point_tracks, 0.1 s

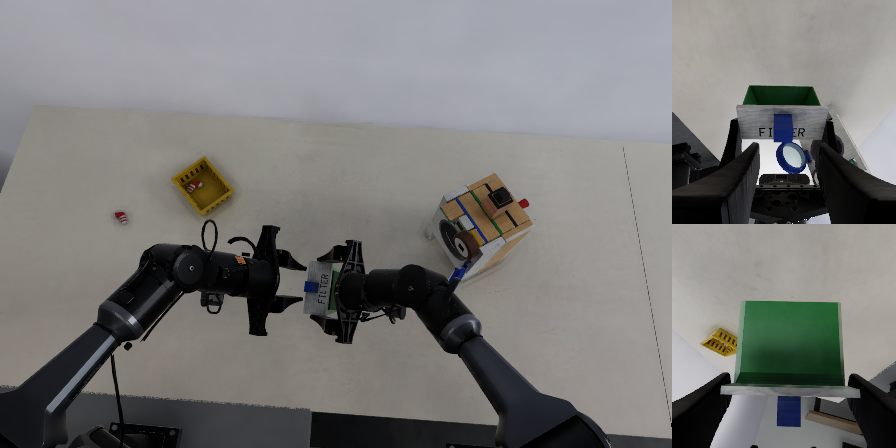R -22 112 822, -63 5 77, -11 98 -15, 92. L -68 96 775, 58 17 79, 11 -98 14, 42. Camera 966, 0 -39 -92
0: (370.9, 293.1, 0.729)
1: (326.7, 256.7, 0.830)
2: (319.5, 321.6, 0.813)
10: (239.5, 276.8, 0.679)
11: (296.7, 264.0, 0.779)
12: (292.1, 302.5, 0.770)

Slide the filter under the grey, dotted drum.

0: (370.9, 293.2, 0.729)
1: (325.4, 268.5, 0.827)
2: (320.8, 309.6, 0.817)
10: (243.2, 279.0, 0.688)
11: (299.2, 268.1, 0.788)
12: (294.3, 305.6, 0.778)
